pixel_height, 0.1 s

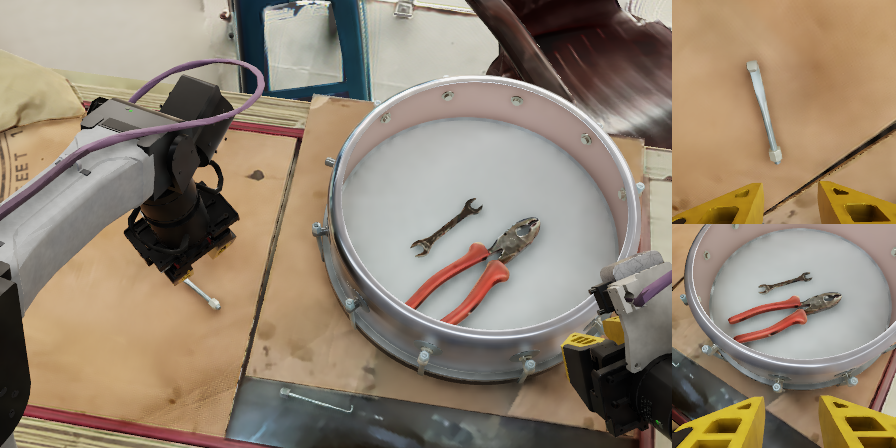R 208 662 252, -29 66 69, 92 0 39, 28. L -174 802 404, 2 100 4, 77 -4 64, 26. Camera 888, -2 87 49, 100 3 0

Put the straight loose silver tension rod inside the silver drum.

R597339226500500500499 L181264070494482502501
